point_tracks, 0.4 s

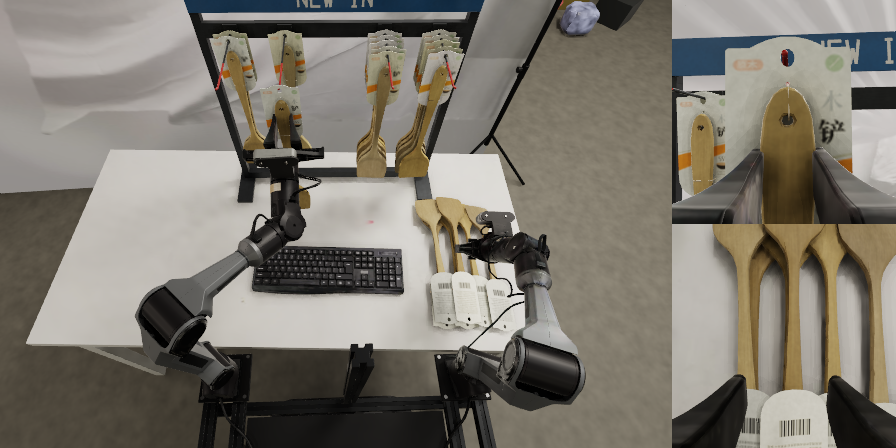R 368 65 949, -6 6 100, 100 5 6, 44. L -109 -211 753, -5 -99 16, 100 -4 4, 27. Camera 1016, 0 -51 -86
0: (501.3, 249.7, 0.829)
1: (465.6, 248.6, 0.947)
2: (489.8, 249.7, 0.951)
10: (284.6, 177.8, 0.734)
11: (294.7, 121.2, 0.754)
12: (271.7, 121.9, 0.752)

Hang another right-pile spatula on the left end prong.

0: (494.7, 238.2, 0.896)
1: (458.8, 235.1, 1.009)
2: (480.0, 236.7, 1.019)
10: (284.3, 176.5, 0.737)
11: (287.3, 120.3, 0.756)
12: (277.6, 120.6, 0.755)
